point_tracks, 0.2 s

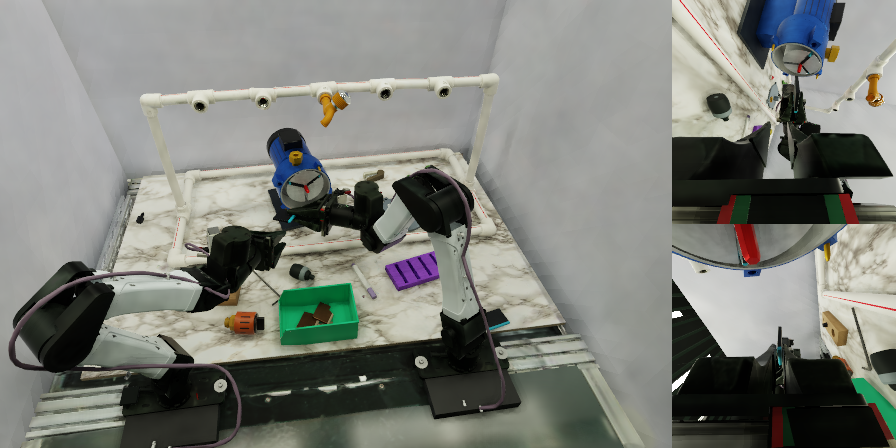R -100 -25 1051, -96 -18 21, -5 86 50, 6. L -136 35 994, 24 -43 87, 7 -89 -46, 26. Camera 886, 0 -72 -70
0: (342.2, 222.7, 1.026)
1: (295.5, 209.2, 1.045)
2: (295.4, 218.4, 1.058)
10: (257.5, 265.5, 0.889)
11: (278.0, 230.4, 0.983)
12: (277.9, 247.6, 1.004)

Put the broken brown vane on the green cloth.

0: (342.2, 222.7, 1.026)
1: (295.5, 210.3, 1.046)
2: (295.4, 217.4, 1.056)
10: (257.8, 260.1, 0.882)
11: (279.9, 223.5, 0.972)
12: (280.3, 240.9, 0.995)
